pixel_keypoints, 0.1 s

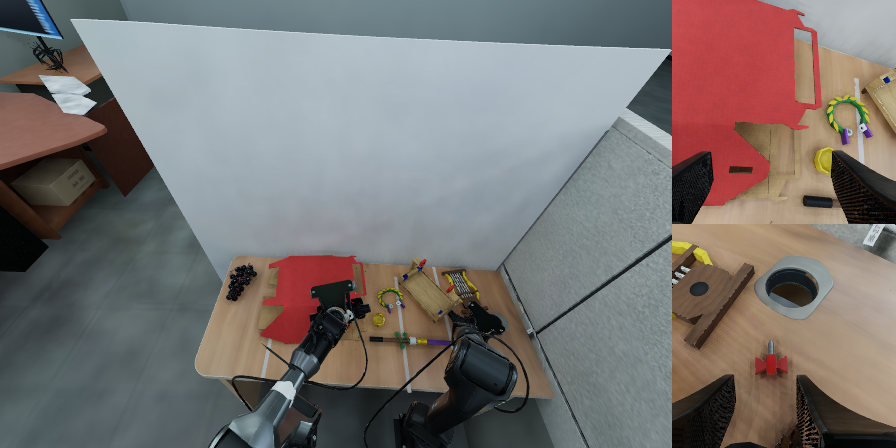R 457 355 904, 53 25 81, 57 61 -56, 40. L 24 243 799, 18 9 98, 96 -23 -16, 79. Camera 924, 3 -69 -72

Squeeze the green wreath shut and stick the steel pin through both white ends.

R632663500630650497643669503 L517619537533609537505619525
